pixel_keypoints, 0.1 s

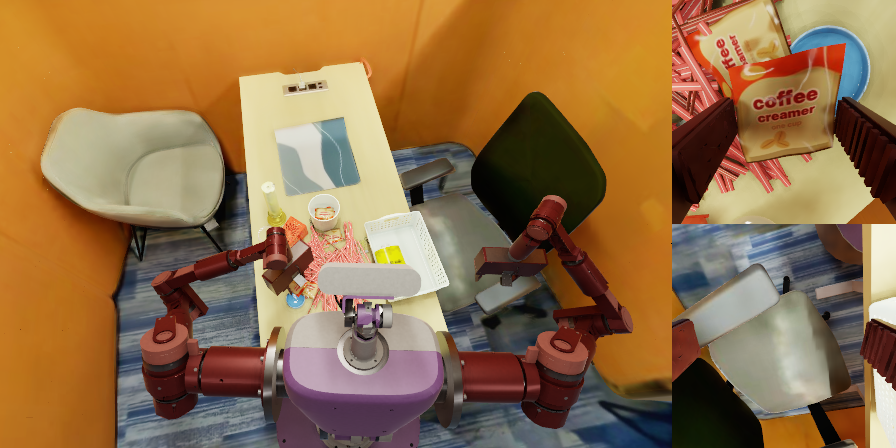R 471 159 1117, 3 49 87, -100 -3 5, 92. L -132 198 1230, 9 57 81, -67 64 -38, 55. Camera 1225, 0 -47 -88

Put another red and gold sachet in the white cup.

R672555500676581500638578500 L453561488453597491466578487
